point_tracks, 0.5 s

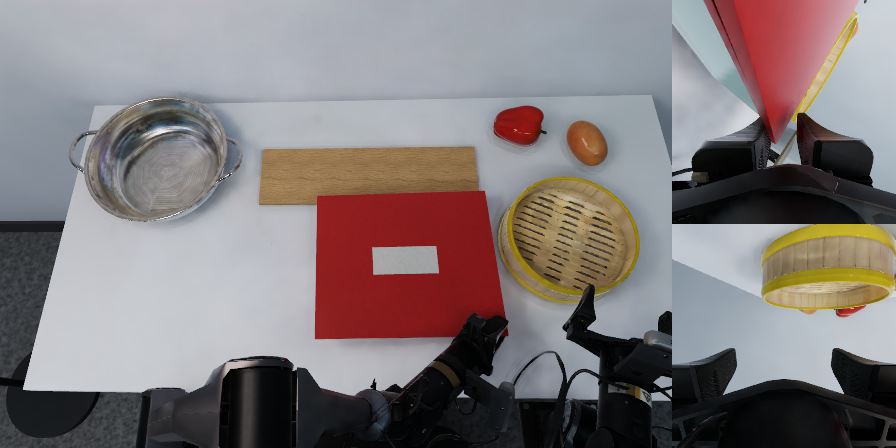R 415 119 683, 39 -71 59, -92 -33 20, 98. L 255 167 754, 74 -41 54, -5 -83 -56, 20. Camera 854, -5 -38 -92
0: (624.2, 383.8, 0.613)
1: (670.9, 322.9, 0.671)
2: (584.2, 292.6, 0.695)
10: (451.1, 373.5, 0.690)
11: (499.6, 320.7, 0.743)
12: (496.0, 338.8, 0.765)

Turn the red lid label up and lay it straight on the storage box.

0: (624.2, 383.8, 0.612)
1: (671.3, 322.9, 0.671)
2: (583.9, 292.5, 0.695)
10: (461.2, 386.7, 0.685)
11: (522.8, 345.8, 0.726)
12: (514.7, 363.7, 0.751)
